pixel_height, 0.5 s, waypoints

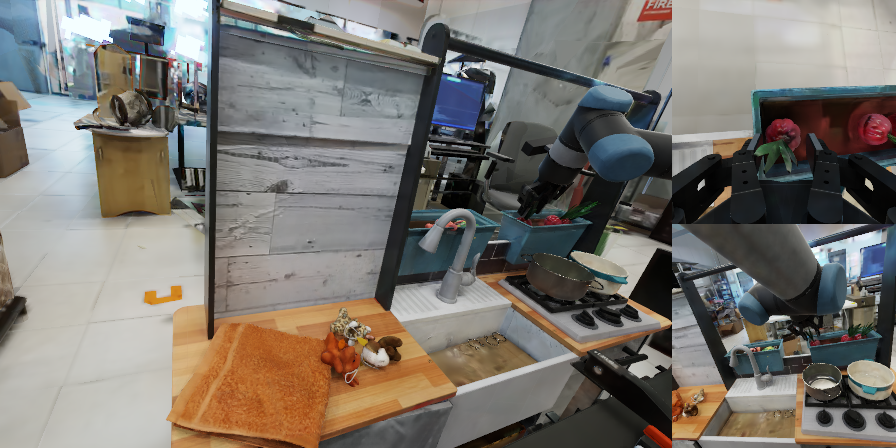R 528 193 780, 8 90 43, 92 -23 31, 40. Camera 504, 6 37 93, 99 -15 0

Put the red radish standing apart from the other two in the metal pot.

R531210307500500500460
